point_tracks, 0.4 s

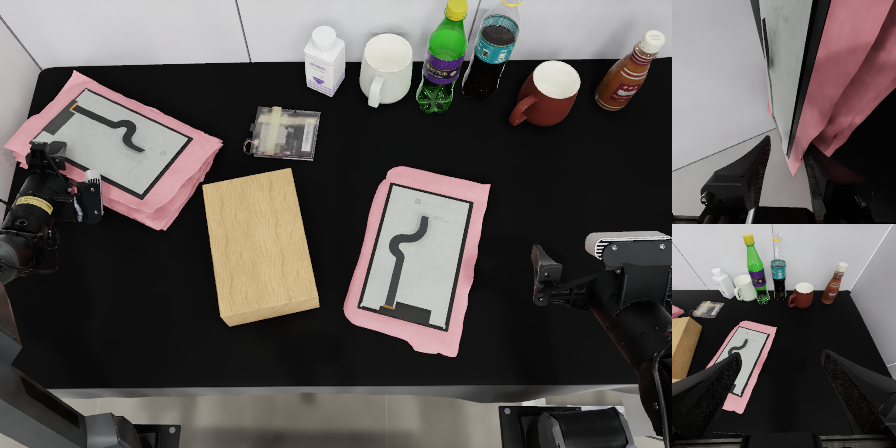R 296 35 665, -5 -51 86, 100 -5 2, 100. L -447 -106 901, -8 -66 75, -17 75 64, 39. Camera 857, -1 -39 -92
0: (633.7, 318.1, 0.562)
1: (533.5, 255.7, 0.664)
2: (631.8, 250.4, 0.667)
10: (37.9, 205.6, 0.812)
11: (64.0, 173.3, 0.920)
12: (58.7, 143.6, 0.882)

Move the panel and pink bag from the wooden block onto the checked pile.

0: (633.6, 318.1, 0.562)
1: (533.4, 255.7, 0.664)
2: (631.7, 250.5, 0.667)
10: (15.6, 234.8, 0.791)
11: (45.9, 200.2, 0.901)
12: (41.0, 169.9, 0.864)
